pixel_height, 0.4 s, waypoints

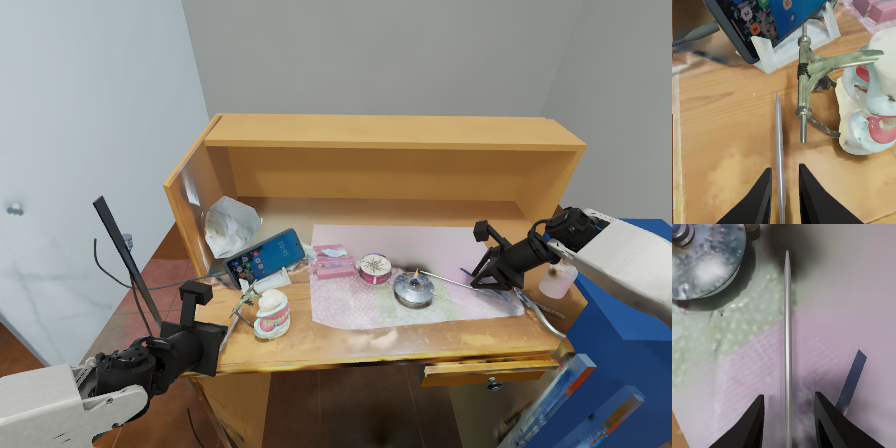R 314 543 507, -54 82 22, 46 7 89, 31. L -213 526 361, 21 60 77, 97 -1 -25, 17. Base. Camera 577, 0 61 79, 100 0 0

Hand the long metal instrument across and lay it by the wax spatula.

R474282018501500499502 L219317091497515501499 B500500500
